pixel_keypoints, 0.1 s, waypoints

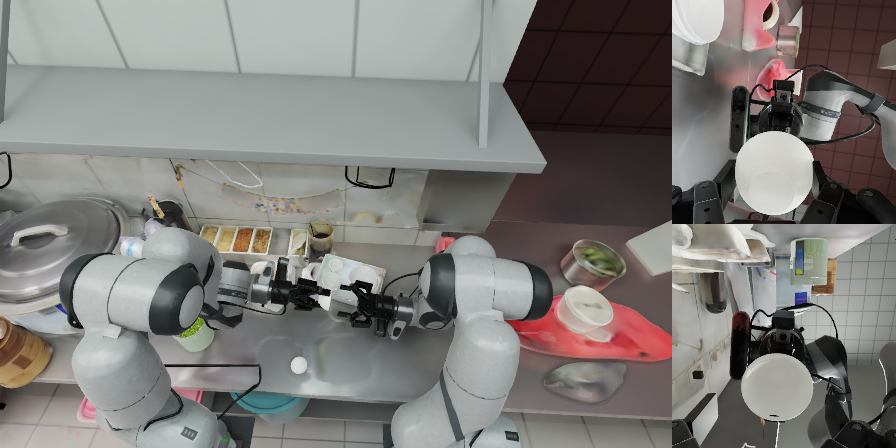R 8 235 1040, -98 -17 -6, -9 75 -66, 88. L -28 232 1036, 99 16 6, 16 -70 -69, 65. Camera 1144, 2 -65 -76

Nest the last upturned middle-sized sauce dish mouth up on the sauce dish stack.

R532622498496592495493635501 L453603501492605515490618488
